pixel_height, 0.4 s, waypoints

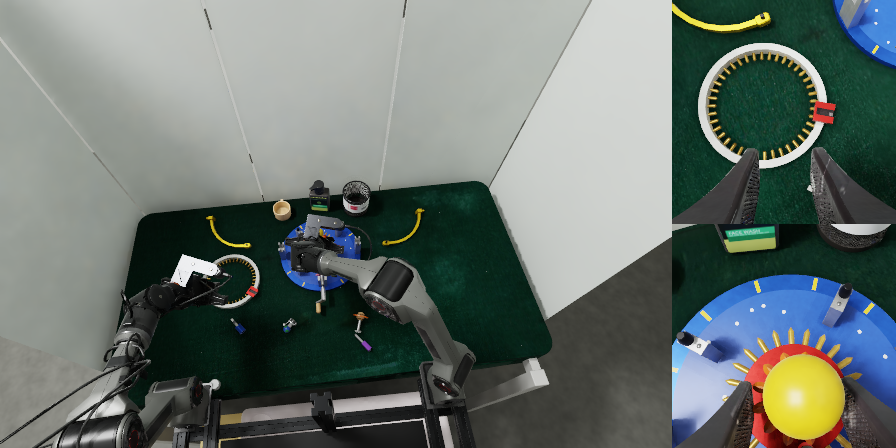R -64 952 538, 11 78 62, 98 0 -18, 48. L -332 869 366, 16 82 55, 95 1 -30, 29. Camera 1051, -1 85 53, 100 1 0

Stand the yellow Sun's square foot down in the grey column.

R319242090499499499490 L210285182500500501501
